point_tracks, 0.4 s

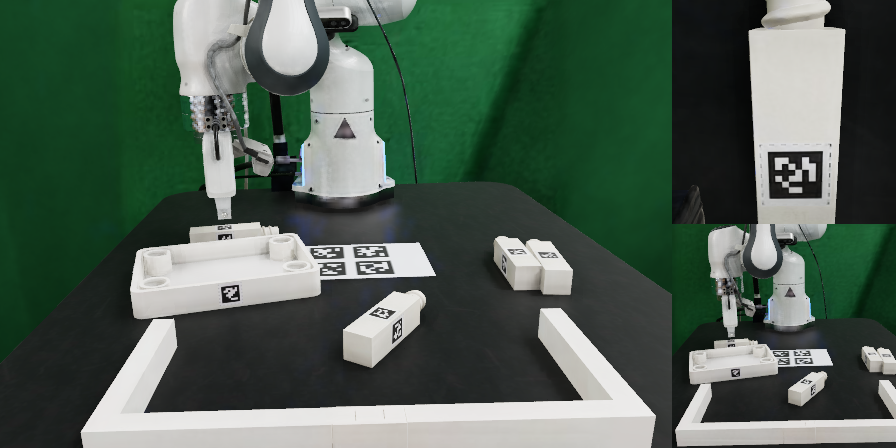R -159 -27 820, 3 95 30, 18 29 -94, 55. Camera 274, -2 -96 -29
0: (216.4, 119.7, 0.783)
1: (224.1, 198.3, 0.855)
2: (224.2, 212.0, 0.785)

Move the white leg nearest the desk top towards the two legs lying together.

0: (217.4, 124.7, 0.785)
1: (225.0, 202.6, 0.857)
2: (225.3, 216.9, 0.786)
